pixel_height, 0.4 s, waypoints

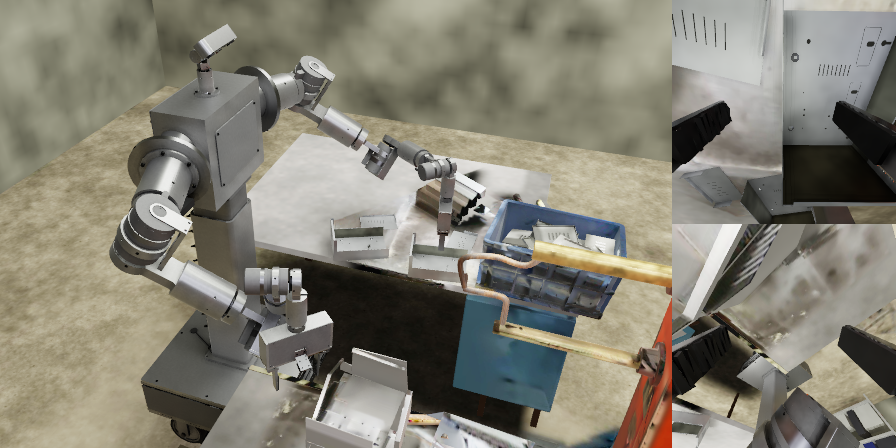R -95 1155 1041, -4 100 2, -89 -3 -46, 96. L 380 1324 1842, 0 100 0, -18 0 -98, 96. Camera 1404, 0 56 83, 100 0 0

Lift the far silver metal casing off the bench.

L441241068500500500459
